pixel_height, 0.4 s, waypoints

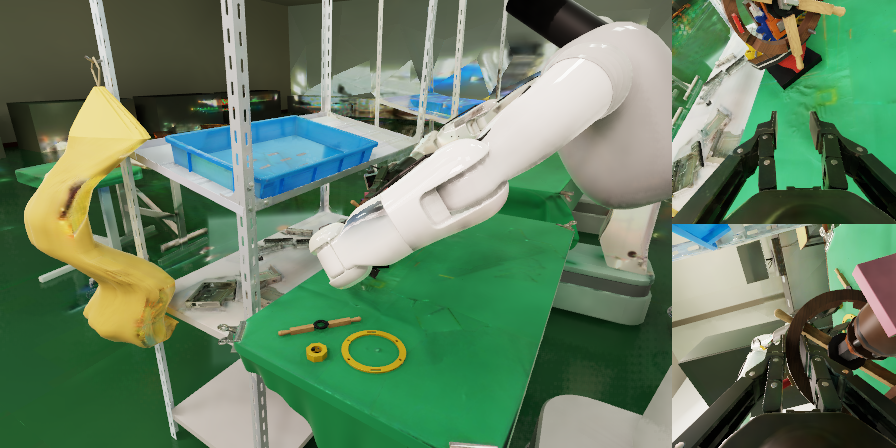R 95 316 1019, -57 19 -80, 27 96 4, 16. L 53 434 884, 11 46 88, 86 40 -32, 35. Camera 551, 0 35 94, 100 0 0

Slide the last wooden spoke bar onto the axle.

R371200235500500500484 L337277102458524523501
